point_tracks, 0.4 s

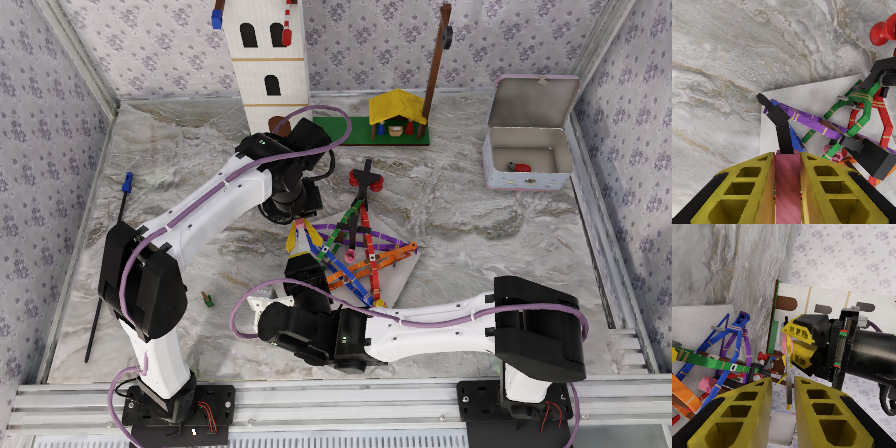R -59 66 859, -21 -66 72, -19 -70 -69, 15. L -72 -21 940, 7 28 96, 97 -25 0, 16. Camera 953, -2 -49 -87
0: (314.6, 316.5, 0.773)
1: (304.5, 268.1, 0.871)
2: (299.9, 255.3, 0.847)
10: (287.6, 191.6, 0.825)
11: (307.3, 210.9, 0.939)
12: (289.2, 215.5, 0.940)

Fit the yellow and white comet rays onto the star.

0: (321.2, 325.0, 0.756)
1: (312.8, 274.0, 0.855)
2: (308.3, 261.1, 0.831)
10: (287.7, 191.7, 0.825)
11: (303.4, 211.9, 0.939)
12: (293.2, 214.5, 0.940)
